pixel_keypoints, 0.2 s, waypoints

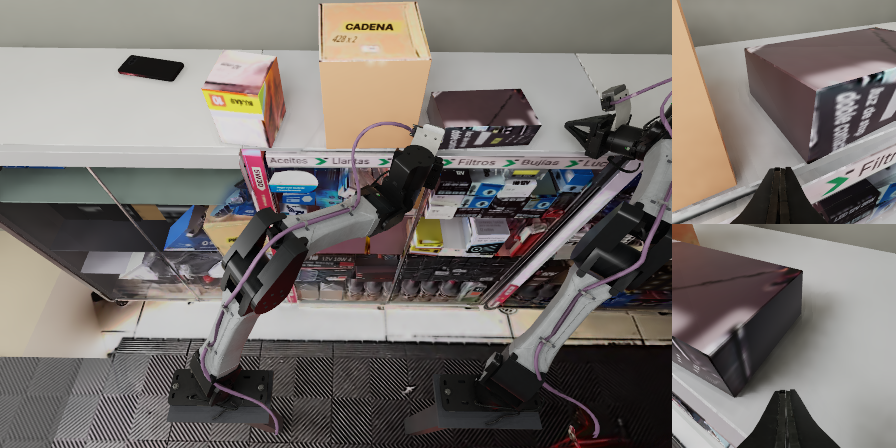R 528 -220 819, -54 -46 71, 83 -45 34, 0. L 199 -168 811, 42 -66 62, 90 37 -22, 0. Camera 643, 0 -54 -84

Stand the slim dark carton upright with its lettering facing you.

R793379499731358499737353499 L574434498594389498586384498
